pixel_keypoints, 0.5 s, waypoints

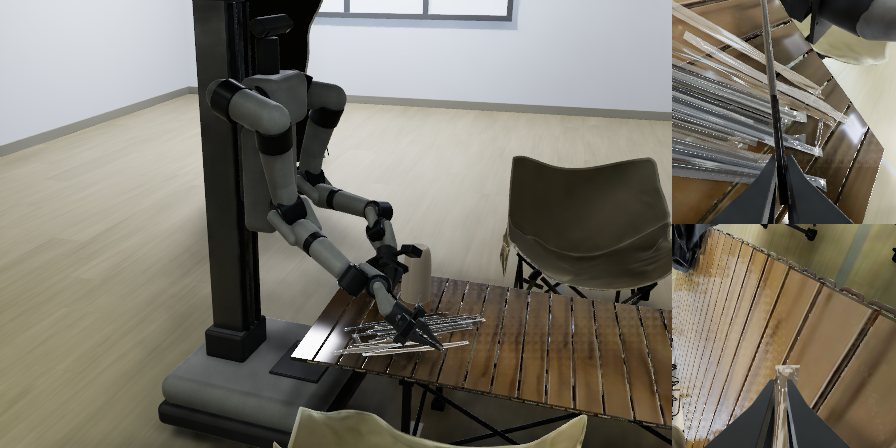R 233 278 1636, 80 59 -12, -58 81 6, 7. L 132 179 1826, -3 80 -60, -74 -42 -53, 6. Base. Camera 875, 0 -94 -34

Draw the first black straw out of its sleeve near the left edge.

R560631493605673490600683490 L545545511543601513547605510 B500500500
